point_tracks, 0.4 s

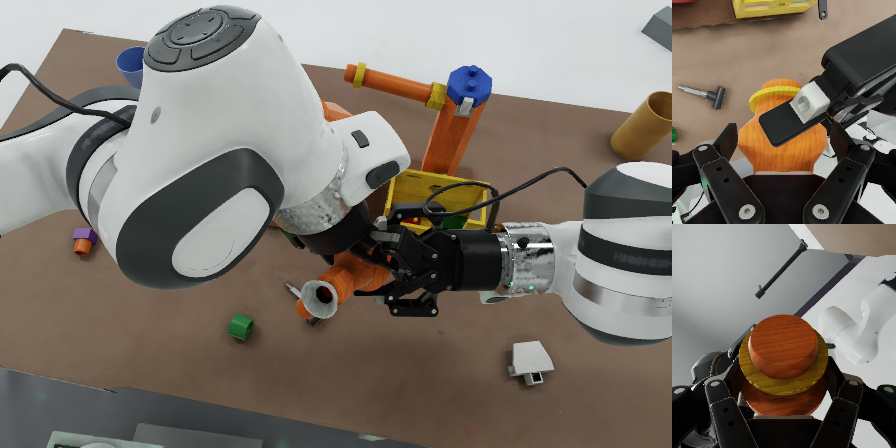R 25 45 516, -100 1 -3, 0 95 31, 73. L 38 51 527, 34 47 82, 88 16 -46, 87. Camera 763, 1 -46 -89
0: (456.3, 260.1, 0.519)
1: (357.5, 224.8, 0.502)
2: (356.6, 296.4, 0.530)
10: (332.7, 219.5, 0.429)
11: (408.4, 275.5, 0.503)
12: (328.6, 257.4, 0.552)

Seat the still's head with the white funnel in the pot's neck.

0: (456.4, 260.2, 0.519)
1: (357.3, 240.9, 0.508)
2: (356.9, 281.7, 0.524)
10: (331.5, 219.4, 0.428)
11: (391.5, 271.5, 0.511)
12: (341.2, 260.6, 0.542)
